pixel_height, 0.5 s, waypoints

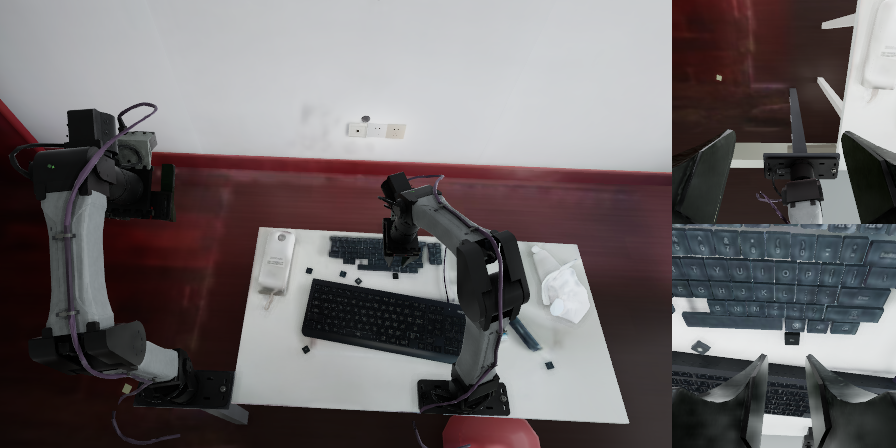R 176 934 444, -3 100 8, 100 3 -1, 31. L -346 676 417, 2 89 45, 100 -1 -4, 87. Camera 988, 2 86 51, 100 -2 0

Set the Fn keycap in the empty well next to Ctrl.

R395270024493498497494
